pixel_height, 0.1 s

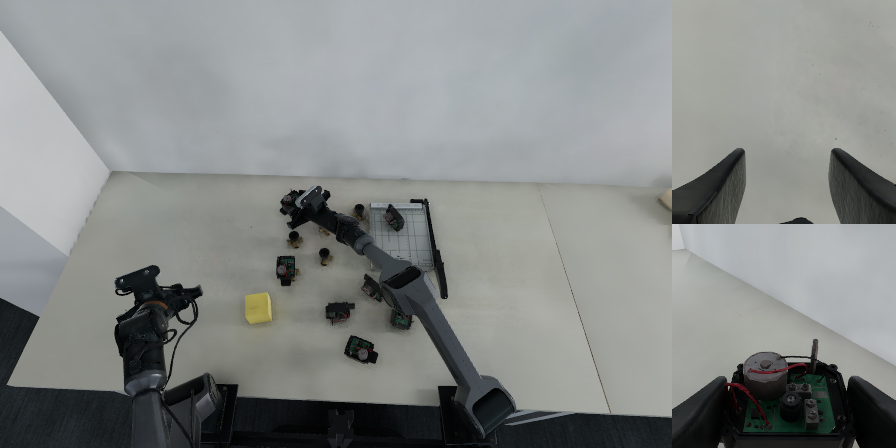R -131 900 667, -72 27 64, 67 1 74, 64. L -376 766 306, -26 77 59, 92 0 40, 45. Camera 937, 0 84 54, 100 0 0

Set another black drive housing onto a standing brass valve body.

R295202031499500499486 L167295171500500500501
